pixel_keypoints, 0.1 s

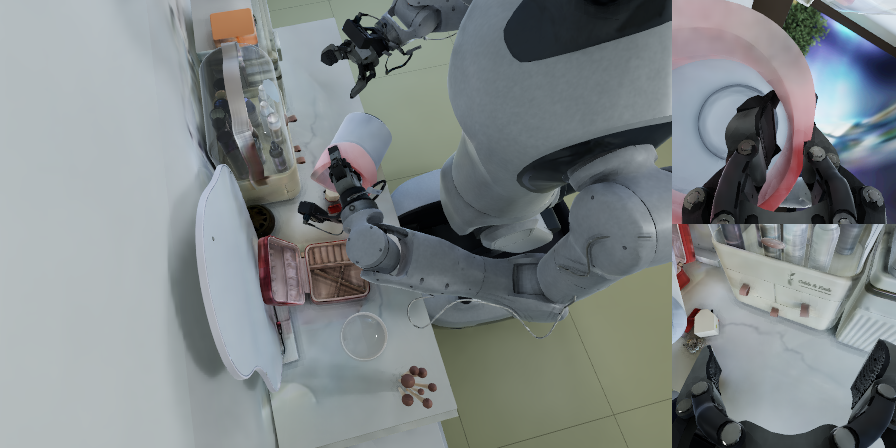R -4 -352 949, -78 60 15, -56 -79 26, 121. L -1 -152 832, -30 -83 48, -47 -31 -83, 10. Camera 961, 0 -33 -94

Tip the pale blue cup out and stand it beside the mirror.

R533256481523345496481291485 L522489445501418463504427454
